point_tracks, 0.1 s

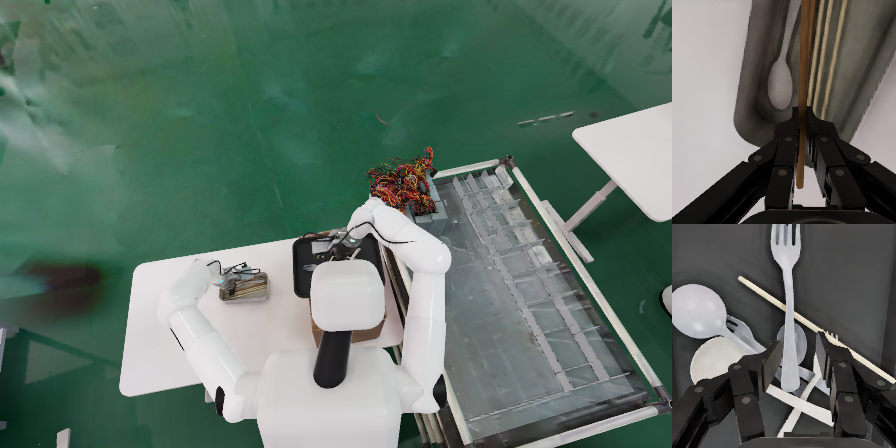R -9 129 1350, -25 38 89, -11 -92 37, 28. L -446 269 1575, -4 29 95, 34 90 -26, 5. Camera 1581, -2 -52 -85
0: (342.1, 247.8, 1.243)
1: (334.4, 264.4, 1.341)
2: (333.0, 252.2, 1.359)
10: (227.2, 281.4, 1.460)
11: (234.9, 288.1, 1.571)
12: (233.3, 282.6, 1.578)

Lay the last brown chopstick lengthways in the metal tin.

0: (342.5, 248.7, 1.244)
1: (335.0, 265.0, 1.342)
2: (333.5, 252.7, 1.359)
10: (227.5, 282.7, 1.466)
11: (234.5, 288.4, 1.578)
12: (233.4, 284.1, 1.583)
